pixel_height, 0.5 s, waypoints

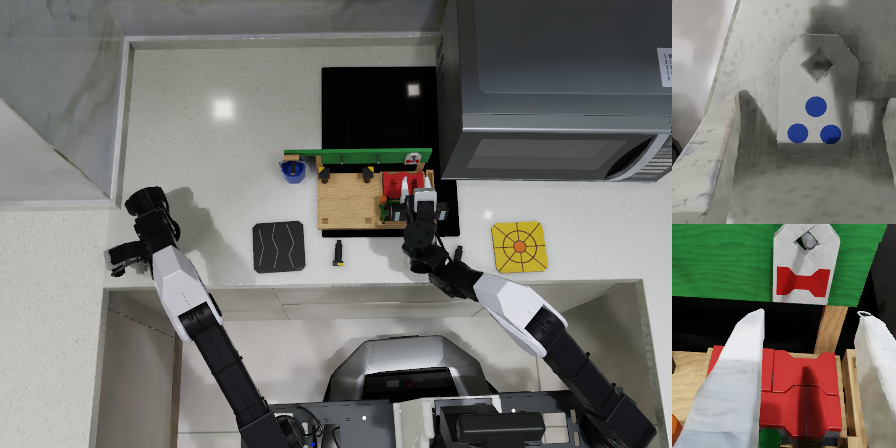R 168 1225 454, -1 18 98, 100 -2 2, 40. L -399 1323 302, -37 92 -12, -32 -1 95, 58. Camera 1336, 0 96 28, 100 0 0

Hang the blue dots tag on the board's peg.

R417182111500500500501 L154264010499500499496
